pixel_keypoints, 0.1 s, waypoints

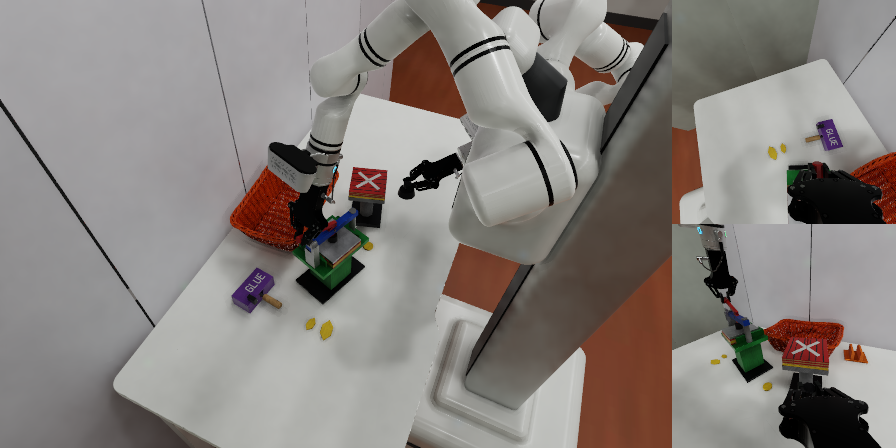R 187 -103 1115, -89 40 22, -15 -72 68, 21. L -68 27 870, -24 79 57, -70 -54 46, 15. Camera 912, 0 -64 -77

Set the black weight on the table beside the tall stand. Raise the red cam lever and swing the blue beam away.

R610448537568479545565467536 L476440507456504512468522506
